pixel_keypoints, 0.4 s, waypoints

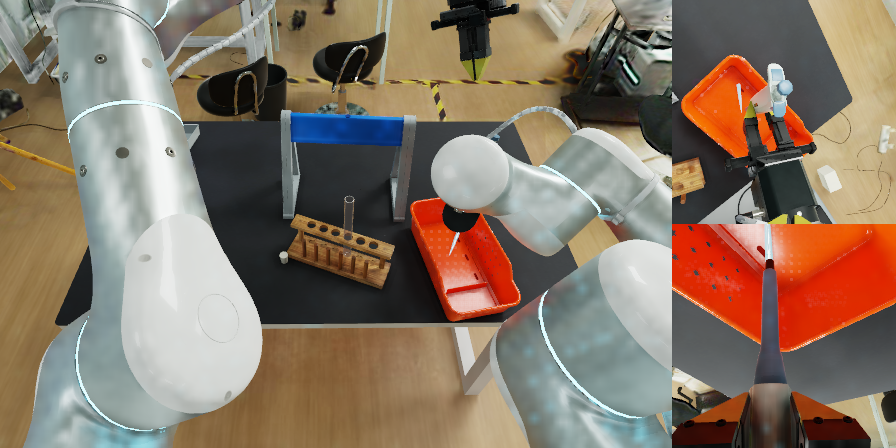R 291 -67 905, 33 -1 95, -87 -38 30, 22. L 236 -253 710, 22 88 42, 78 10 -62, 0. Camera 839, 1 -63 -77

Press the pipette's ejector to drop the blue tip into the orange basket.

R628440491634448497625444489 L633158501646275501634277501
